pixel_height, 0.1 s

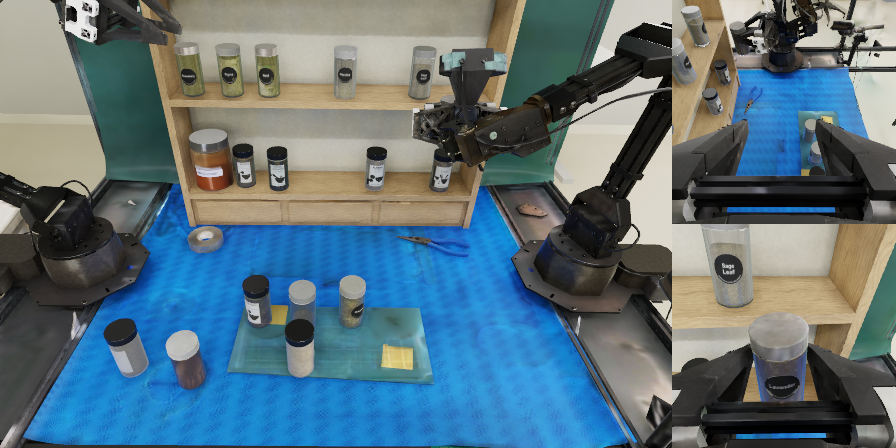R 215 297 746, 11 17 98, 99 -7 -10, 42. L -223 139 619, 94 35 -1, 0 -1 -100, 53. Camera 603, 1 59 81, 100 -2 0

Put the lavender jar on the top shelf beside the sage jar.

R463080360503498504489 L166031464500500500501
